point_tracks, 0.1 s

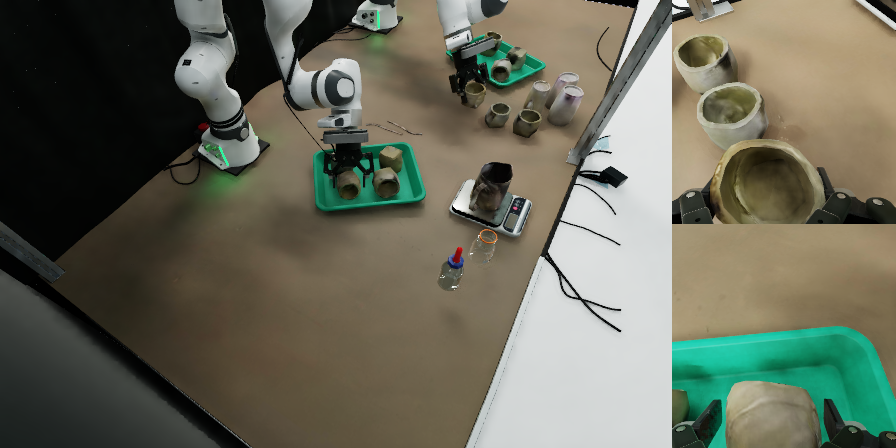R 40 -110 1118, 3 96 27, -100 1 7, 87. L 480 -437 1286, 33 89 30, -88 41 -24, 77. Camera 865, -6 -60 -79
0: (348.4, 147.4, 1.086)
1: (366.9, 187.4, 1.115)
2: (331.7, 188.0, 1.122)
10: (466.0, 63.3, 1.250)
11: (462.7, 103.2, 1.274)
12: (484.8, 94.1, 1.297)

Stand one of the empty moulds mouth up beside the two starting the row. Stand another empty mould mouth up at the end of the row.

0: (348.6, 147.5, 1.087)
1: (367.6, 187.5, 1.114)
2: (331.3, 188.2, 1.122)
10: (466.1, 63.2, 1.249)
11: (467.4, 101.2, 1.279)
12: (480.5, 95.8, 1.292)
